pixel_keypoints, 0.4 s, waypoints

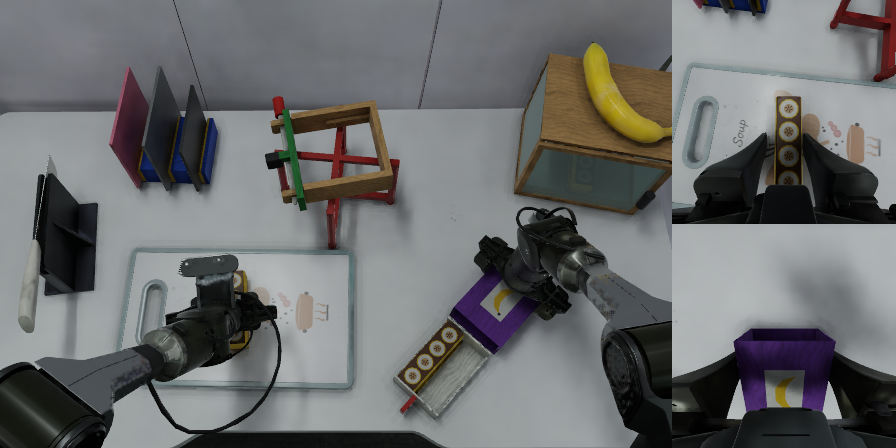R 278 100 1016, 6 36 93, 72 63 -29, 90. L -160 127 991, -3 -2 100, 100 -9 3, 45. Camera 999, -2 -41 -91

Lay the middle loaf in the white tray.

R693561500651564499701627501 L385644504414623503380627504
